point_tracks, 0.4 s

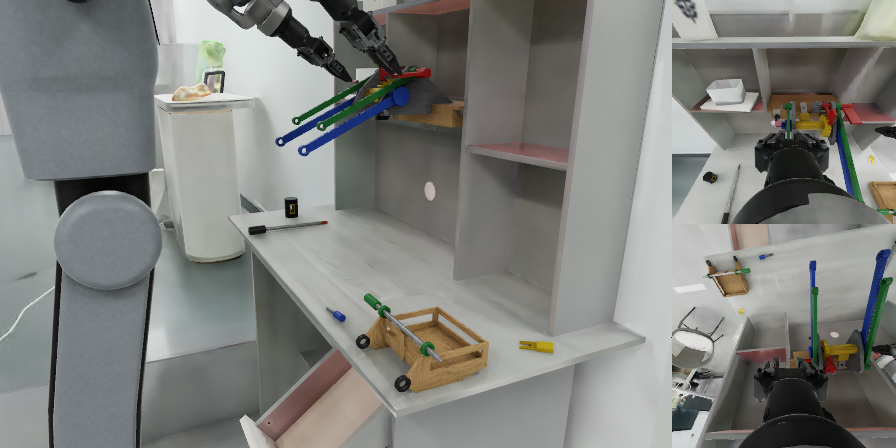R 99 -268 885, 65 64 41, -27 -30 91, 37. L 23 -313 1084, 74 48 47, 39 26 -88, 17. Camera 410, 0 -96 -28
0: (348.8, 14.8, 0.836)
1: (399.1, 70.8, 0.859)
2: (386.9, 69.9, 0.911)
10: (303.4, 41.5, 1.028)
11: (350.3, 77.7, 1.068)
12: (343.2, 77.7, 1.100)

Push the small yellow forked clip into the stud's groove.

0: (363.0, 39.7, 0.818)
1: (410.1, 100.2, 0.833)
2: (400.4, 97.5, 0.886)
10: (293.3, 32.8, 1.015)
11: (341.2, 69.7, 1.055)
12: (334.4, 69.8, 1.087)
